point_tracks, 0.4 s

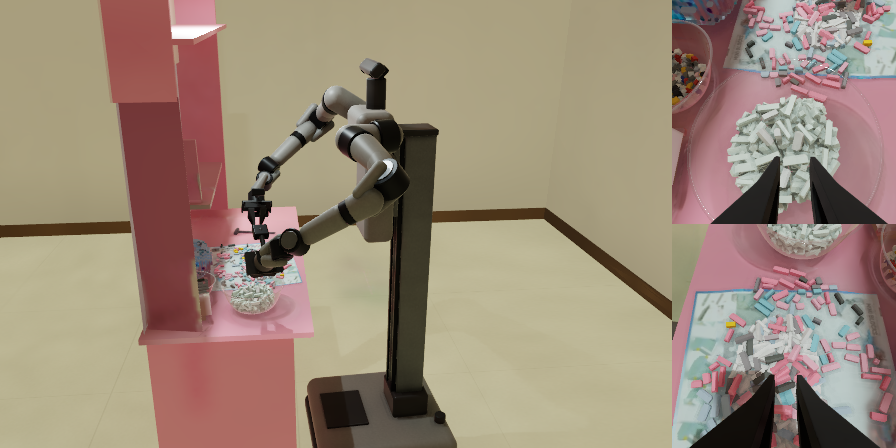R -264 15 2029, 9 89 -46, -98 0 -19, 14. L -220 135 1729, -27 35 90, 95 -6 31, 19. Base. Camera 850, 0 -94 -34
0: (256.3, 197.6, 2.083)
1: (262.4, 228.5, 2.032)
2: (252.4, 228.5, 2.025)
10: (266.2, 258.5, 1.622)
11: (265.8, 270.6, 1.735)
12: (252.5, 271.7, 1.723)
base: (0.000, 0.000, 0.000)

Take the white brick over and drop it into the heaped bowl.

0: (256.4, 197.7, 2.083)
1: (262.3, 228.6, 2.032)
2: (252.5, 228.6, 2.025)
10: (266.6, 257.6, 1.617)
11: (266.4, 269.7, 1.731)
12: (252.5, 270.9, 1.718)
